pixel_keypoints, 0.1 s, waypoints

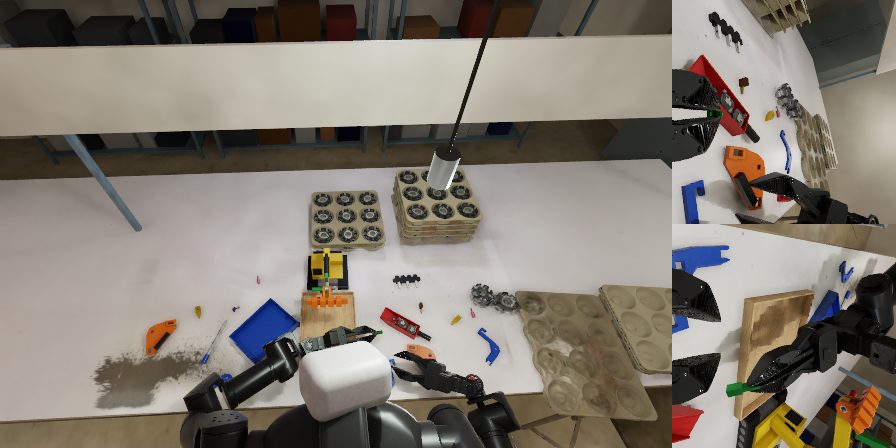R 206 475 1124, -82 -8 57, 26 -94 23, 32. L 136 396 1179, 94 -7 33, 21 89 -40, 5. Camera 1258, 0 -64 -77

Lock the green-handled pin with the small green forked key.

R593723500558718499561691501 L515684501546666491544662490
